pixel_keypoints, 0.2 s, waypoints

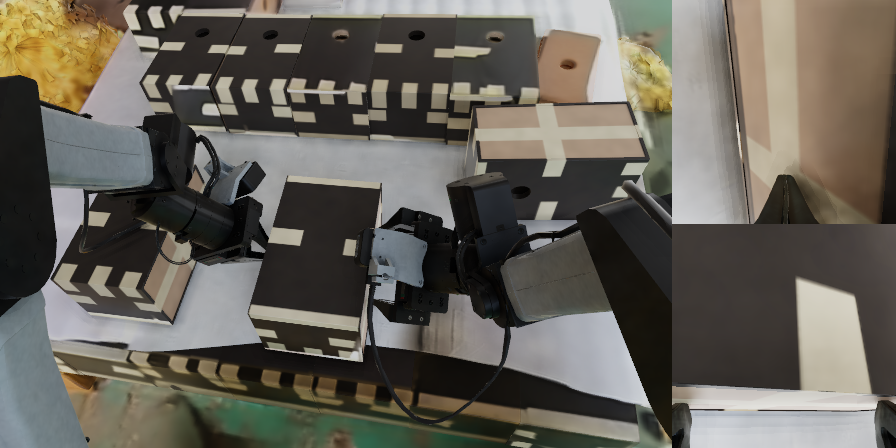R 59 56 668, -63 5 77, 12 -98 16, 89. L -91 38 697, 63 37 68, 78 -23 -59, 0. Camera 659, -11 -58 -81

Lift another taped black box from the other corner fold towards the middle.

R594562512515627498519497495 L372493492457537470446543479
